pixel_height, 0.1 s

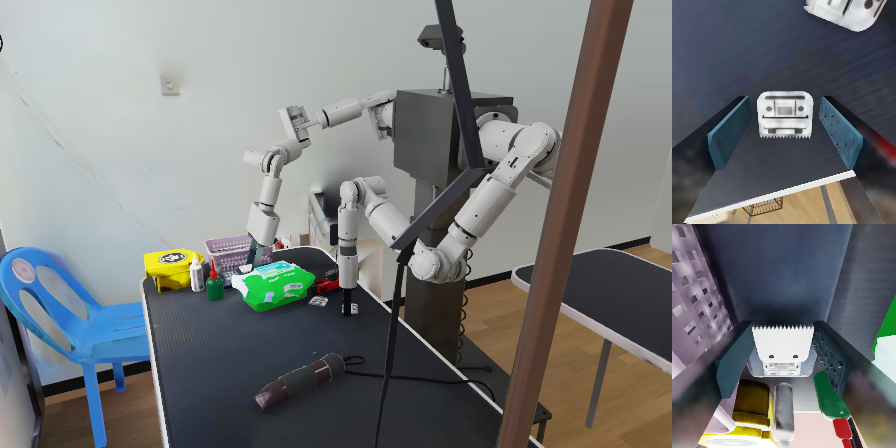R -255 607 1298, -27 96 -13, 42 0 -91, 45. L 30 641 1115, -1 100 0, 0 1 100, 56. Camera 653, 0 34 94, 100 0 0

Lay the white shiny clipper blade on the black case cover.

R252265046500500500489 L347305012500500500501
